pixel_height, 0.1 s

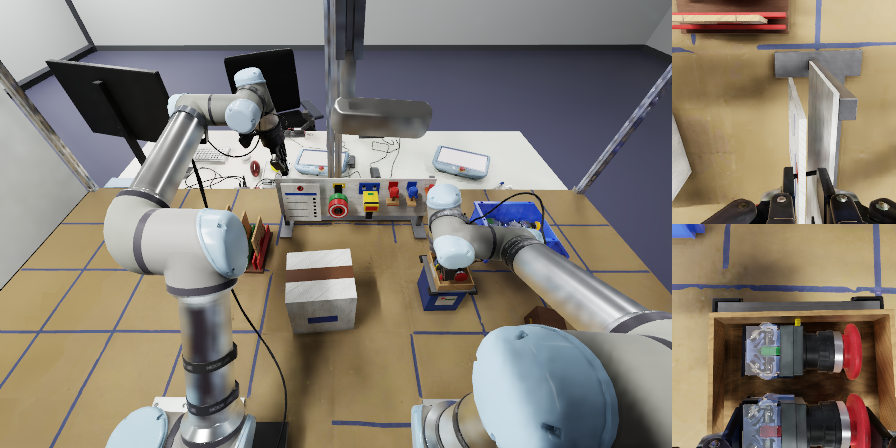R 329 751 512, 26 97 1, 2 0 -100, 78. L -178 601 811, 17 99 1, 0 -1 100, 17. Camera 926, 0 73 68, 100 0 0

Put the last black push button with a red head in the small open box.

R443269173500500500460 L285171325500500500501
